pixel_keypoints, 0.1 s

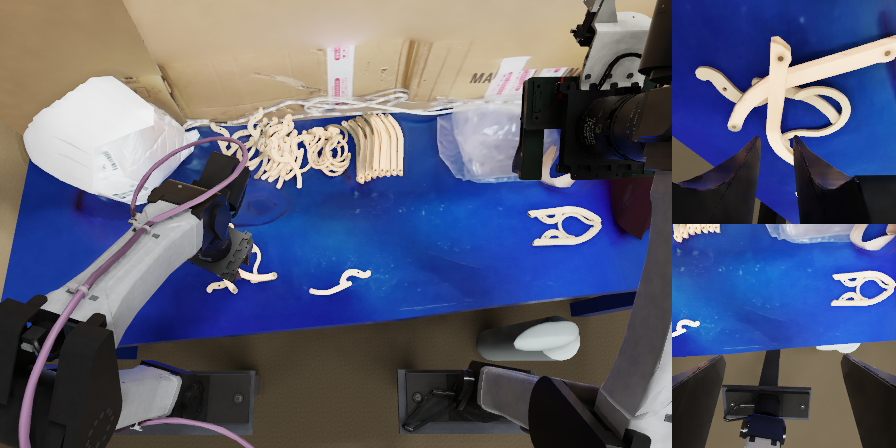R 256 -75 538, -2 -19 98, 100 -3 2, 87. L -168 73 787, -14 30 95, 42 -85 33, 24. Camera 811, 0 -28 -96

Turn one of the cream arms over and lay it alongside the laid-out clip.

R782416500 L398543517409553514397586513
